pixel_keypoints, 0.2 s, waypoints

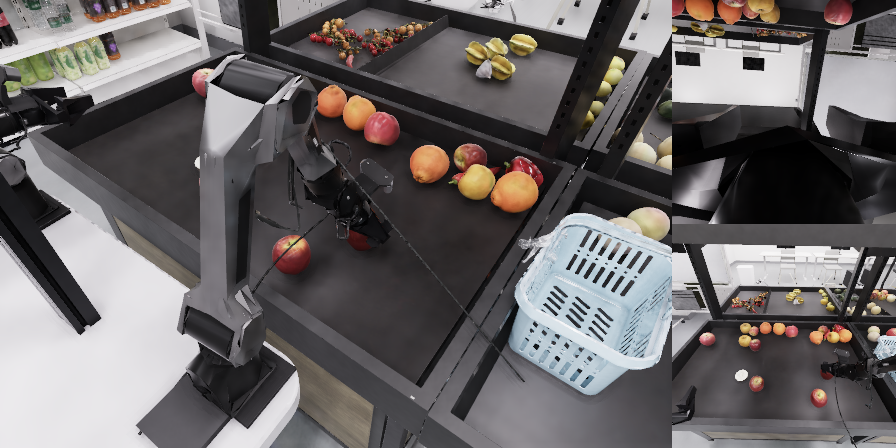R 59 -3 876, 32 23 92, -69 -61 39, 86. L -530 -255 867, 51 -51 69, -86 -30 42, 86. Camera 700, 0 -71 -70

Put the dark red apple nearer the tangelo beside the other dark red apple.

R515480524549530520513479522
